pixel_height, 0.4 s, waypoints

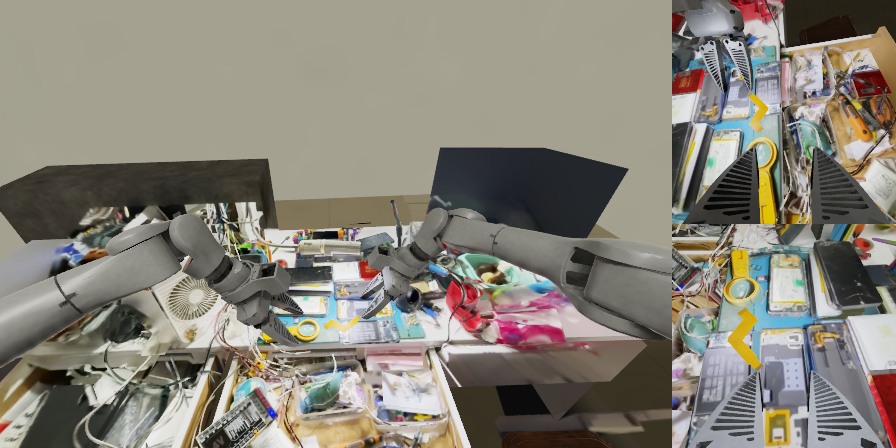R 83 644 547, -51 86 4, 4 -2 100, 63. L -102 556 410, 48 87 13, 0 15 -99, 70. Base. Camera 666, 0 54 84, 100 1 0

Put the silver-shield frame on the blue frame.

R366303030500500500493 L296327109500500500499 B500500500
